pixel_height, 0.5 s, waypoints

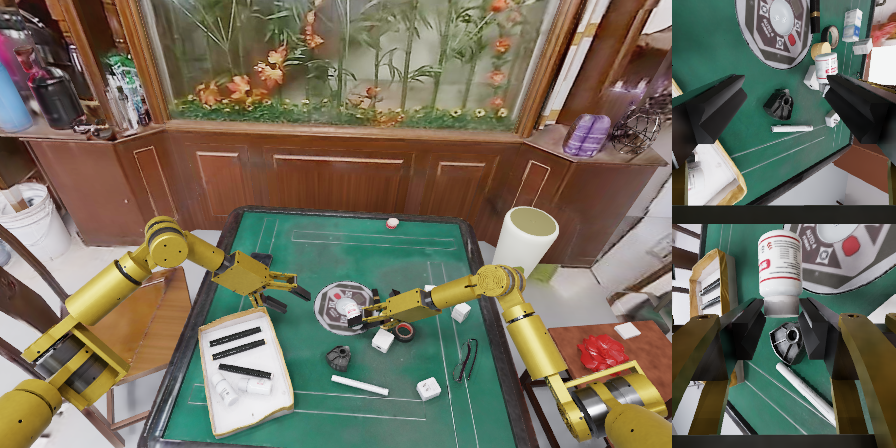R 81 869 582, -66 73 20, 75 62 20, 29. L -80 811 603, 65 75 12, 76 -65 -1, 67. Camera 975, 2 67 74, 100 -3 0

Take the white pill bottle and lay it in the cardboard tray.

R336327114495504511471 L315305153490486491501
